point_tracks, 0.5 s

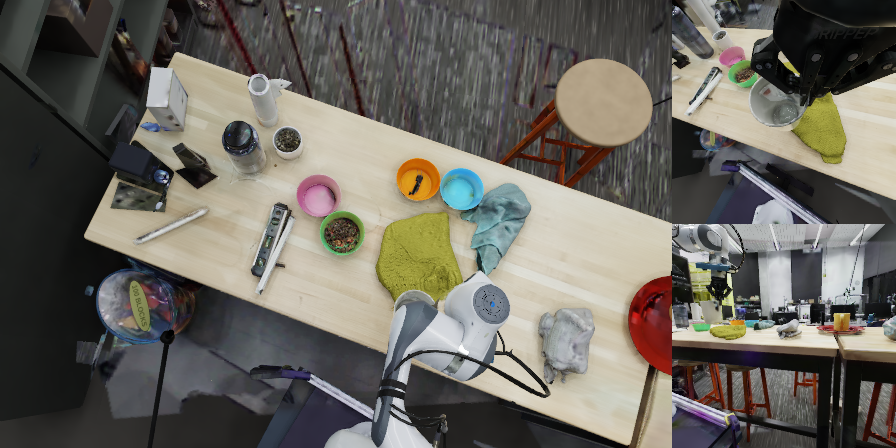R 229 209 1282, -12 21 97, 99 10 10, 7. Camera 1472, 0 -23 -97
0: (451.1, 311.0, 1.165)
1: (428.9, 313.4, 1.280)
2: (440.3, 314.4, 1.283)

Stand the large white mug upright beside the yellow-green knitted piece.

0: (528.4, 337.9, 1.154)
1: (501.8, 339.0, 1.270)
2: (510.4, 339.6, 1.271)
